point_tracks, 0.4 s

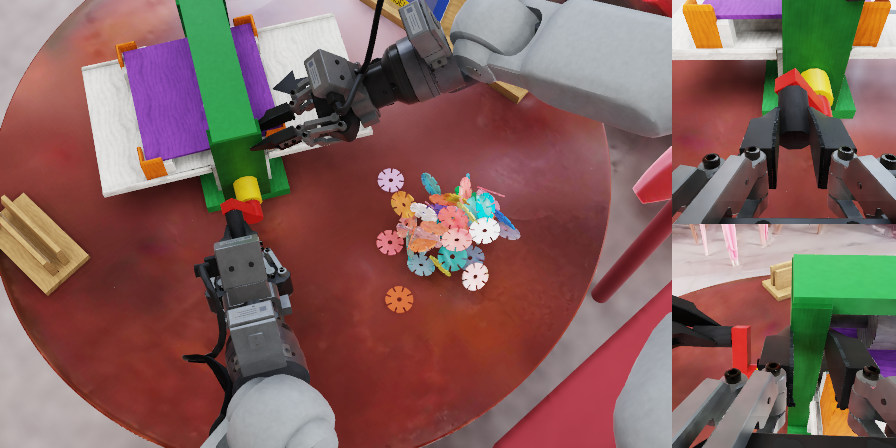R -91 -100 952, -91 36 22, -26 -88 39, 21. L -115 7 954, -22 -63 75, 97 -23 9, 20. Camera 971, 0 -41 -91
0: (351.2, 97.2, 0.926)
1: (261.3, 153.0, 0.944)
2: (253.6, 123.3, 0.960)
10: (252.1, 302.0, 0.864)
11: (254.0, 226.3, 0.956)
12: (220.7, 234.1, 0.952)

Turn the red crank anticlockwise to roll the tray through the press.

0: (351.2, 97.2, 0.926)
1: (259.3, 145.3, 0.948)
2: (255.5, 130.8, 0.956)
10: (239.5, 314.9, 0.894)
11: (233.4, 242.9, 0.985)
12: (217.1, 246.8, 0.983)
